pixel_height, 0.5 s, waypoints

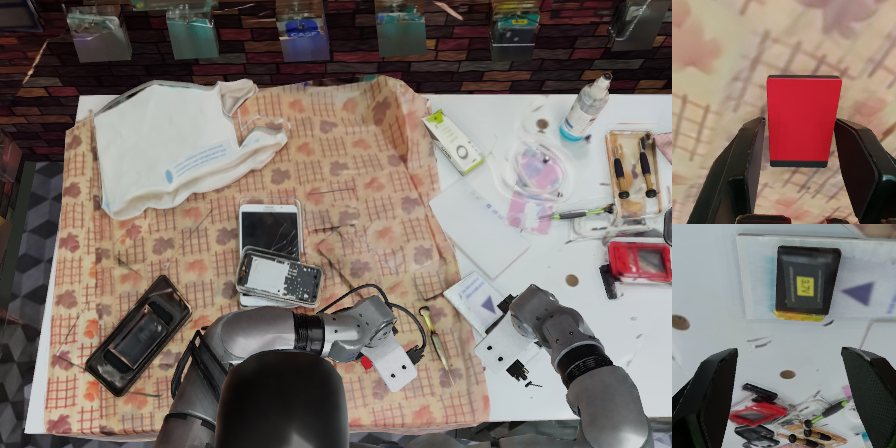R 291 926 242, 22 96 15, -63 2 77, 57. L 52 1013 227, 0 100 -2, -81 -1 -58, 40. Camera 1027, 0 92 40, 100 0 0

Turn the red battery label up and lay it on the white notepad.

R528325100500500500506 L366347017500500500460
